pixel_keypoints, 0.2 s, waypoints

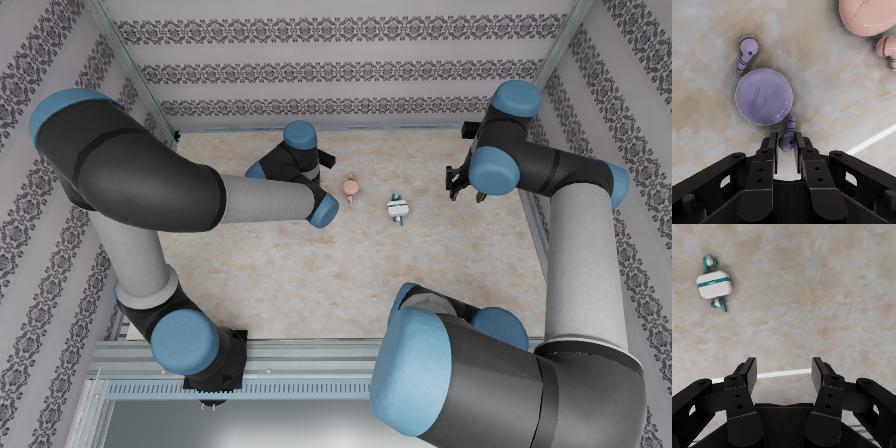R 309 -68 864, 2 49 87, 99 8 -7, 50. L -78 -65 1096, 2 49 87, 85 45 -27, 15. Camera 951, -2 -49 -87

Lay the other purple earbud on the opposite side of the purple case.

R647409500617455500644459500 L471433504481473502467463505
